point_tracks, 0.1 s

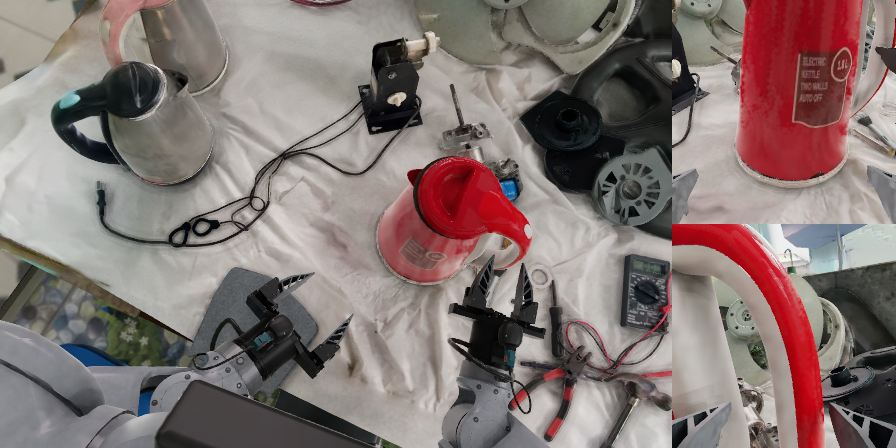R 259 64 820, 27 -93 24, 96 29 6, 45. L -12 110 791, 68 -50 54, 69 69 -23, 82. Camera 942, 0 -31 -95
0: (491.1, 344.6, 0.791)
1: (486.7, 260.3, 0.818)
2: (527.2, 272.6, 0.821)
10: (265.9, 350.6, 0.726)
11: (351.8, 325.1, 0.779)
12: (304.2, 274.7, 0.802)

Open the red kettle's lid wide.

0: (491.8, 353.8, 0.782)
1: (486.7, 268.3, 0.810)
2: (528.2, 280.8, 0.814)
10: (265.9, 350.7, 0.726)
11: (351.9, 325.3, 0.779)
12: (304.0, 274.7, 0.803)
